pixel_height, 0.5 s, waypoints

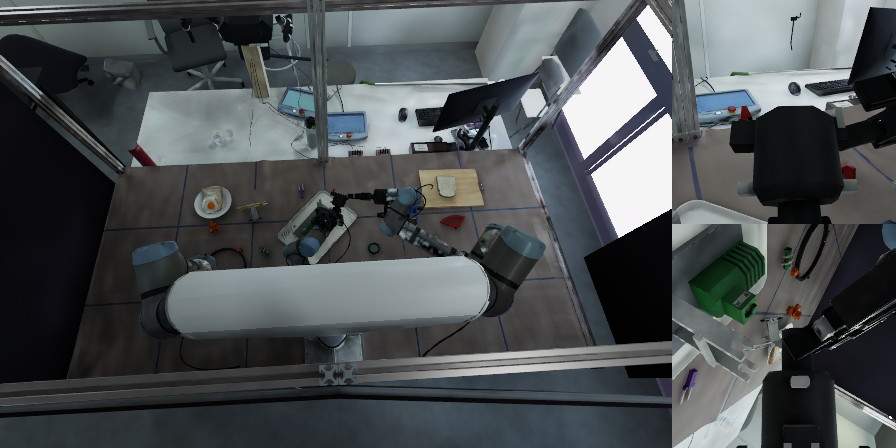R 67 1387 785, -96 23 14, -27 -85 -45, 74. L 0 1433 733, 38 47 80, 92 -10 -37, 29. Camera 1651, 0 91 42, 100 0 0

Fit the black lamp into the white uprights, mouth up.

R342196252501500501501 L336211217500500500471
